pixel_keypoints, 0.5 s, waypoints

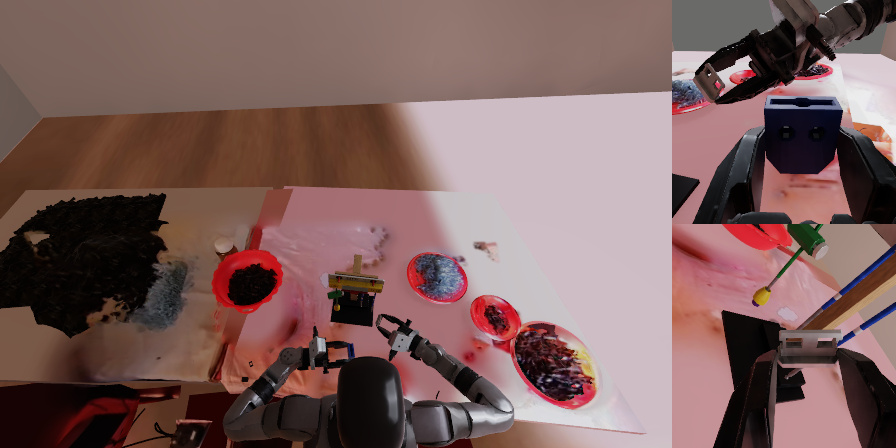R 141 300 962, -73 -35 58, 39 -92 -6, 33. L 38 367 891, 100 -6 6, 9 76 -65, 37. Camera 1077, 1 -65 -76

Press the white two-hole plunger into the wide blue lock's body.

R574688451537648434543636408 L471697501514703505512680497
